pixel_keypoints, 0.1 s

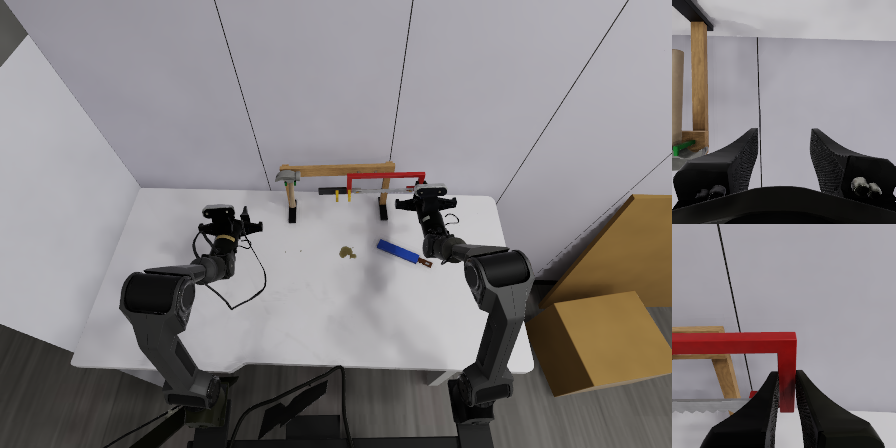R 240 -110 1041, -3 -74 67, 100 -3 1, 14. L -277 -36 1019, -3 -61 79, -100 3 -1, 45. Camera 1015, -1 -53 -85

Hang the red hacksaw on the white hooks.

R590475512578432511585431511 L392522500387481500414480500
